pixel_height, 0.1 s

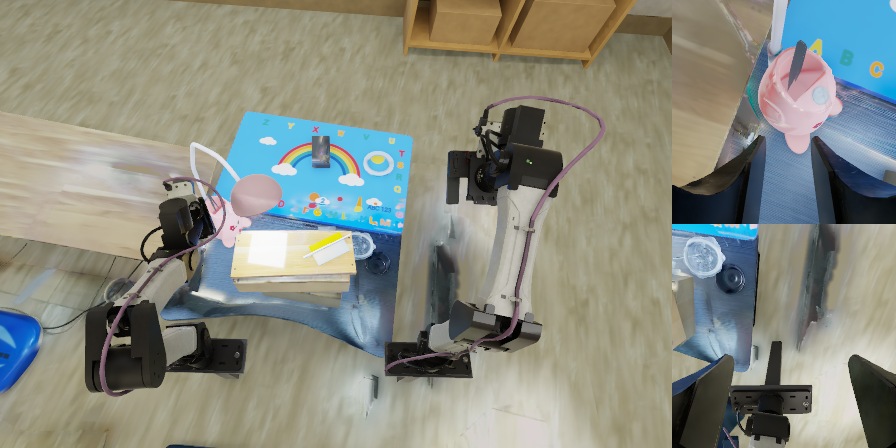R 295 674 416, 1 87 49, 100 0 -3, 87. L -339 897 486, -12 51 85, 98 -7 18, 33. Camera 1086, 2 89 46, 100 -2 0

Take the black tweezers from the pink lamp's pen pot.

L200207203520493499499
